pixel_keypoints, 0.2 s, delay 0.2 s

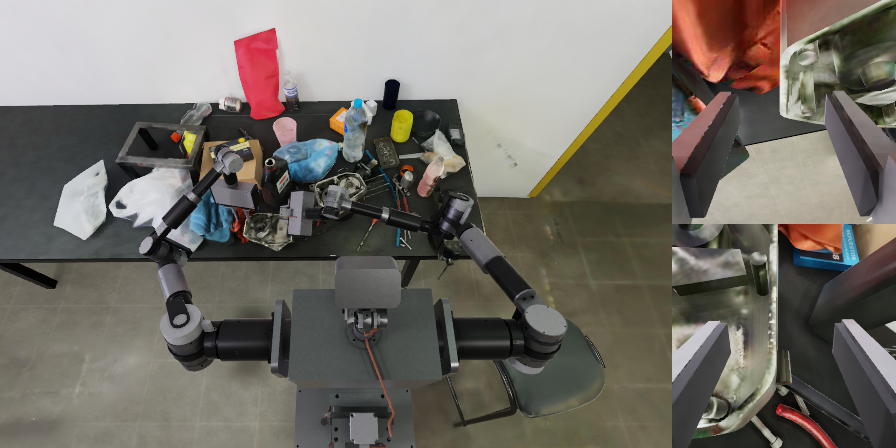R -189 -37 1307, -60 -2 80, 8 -100 3, 38. L -338 -21 1325, 2 67 74, 98 15 -16, 33. Camera 1261, -2 -46 -89

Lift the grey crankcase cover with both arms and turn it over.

R462485511445495510446474510 L401460510414497510403495508
